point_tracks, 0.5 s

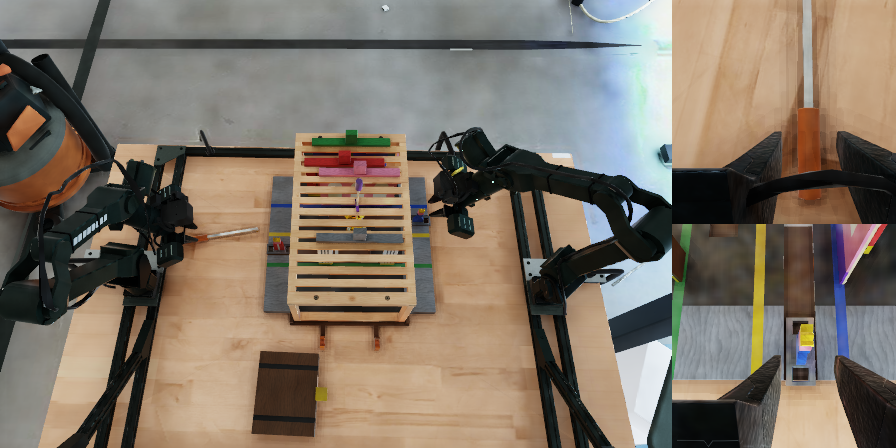R 227 -38 1064, -58 32 75, 1 -92 40, 30. L -342 23 1095, 50 27 82, 17 90 -40, 29. Camera 1047, 0 -41 -91
0: (475.8, 188.0, 0.974)
1: (434.8, 217.5, 1.054)
2: (433.2, 198.1, 1.074)
10: (150.8, 219.3, 0.997)
11: (193.1, 243.0, 1.086)
12: (192.1, 224.2, 1.105)

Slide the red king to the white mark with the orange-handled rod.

0: (475.8, 188.0, 0.974)
1: (434.7, 217.5, 1.054)
2: (433.2, 198.2, 1.074)
10: (157.1, 222.3, 1.010)
11: (198.3, 245.8, 1.098)
12: (197.3, 226.8, 1.119)
